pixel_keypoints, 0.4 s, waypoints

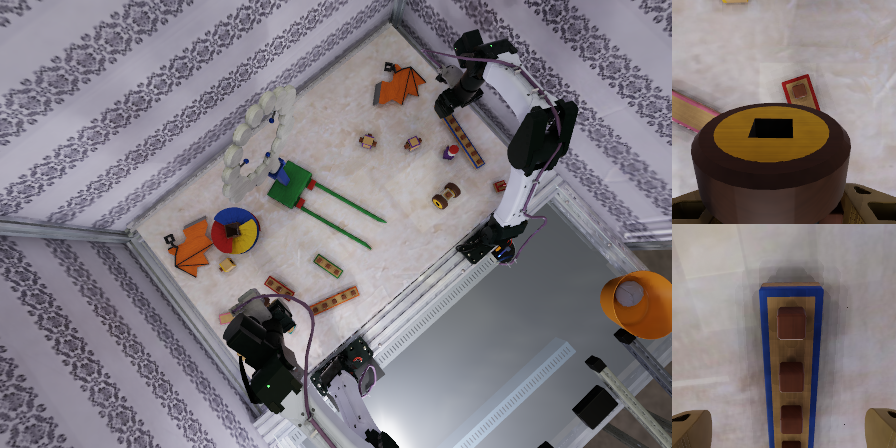R 365 -367 933, 0 12 99, 87 -50 6, 66. L -173 220 754, -26 -23 94, 79 -61 7, 42. Camera 950, -1 -11 -99

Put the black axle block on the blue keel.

R626299531601340528621323526 L435670500435625498430632502
